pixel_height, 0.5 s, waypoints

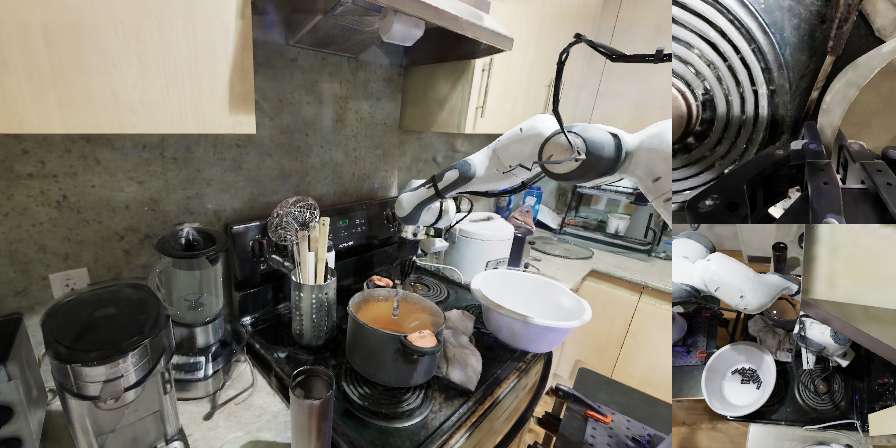R 224 511 947, -12 98 -13, -66 -18 -73, 8. Camera 574, 1 31 95, 100 -3 0

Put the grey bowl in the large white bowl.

R403276097507500492492
